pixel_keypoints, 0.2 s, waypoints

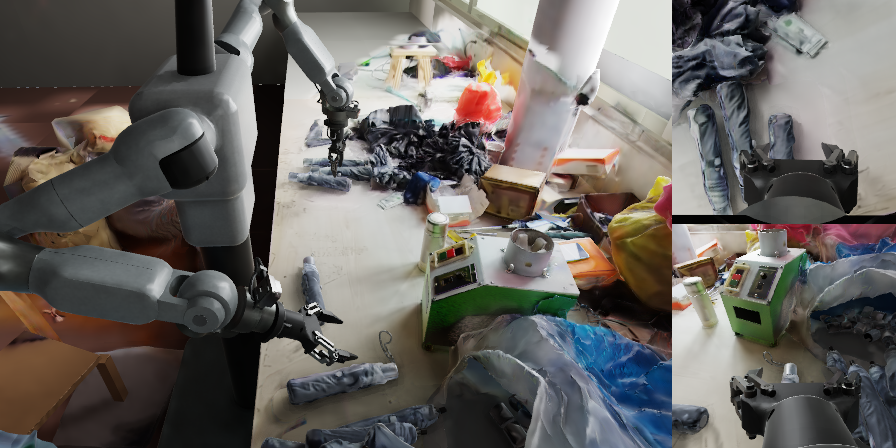R 23 229 864, 76 34 56, 30 58 -76, 89. L 6 -193 1566, 2 81 59, -25 57 -78, 82. Camera 864, 1 -81 -59

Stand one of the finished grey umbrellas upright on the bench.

L494373511492426513498410508
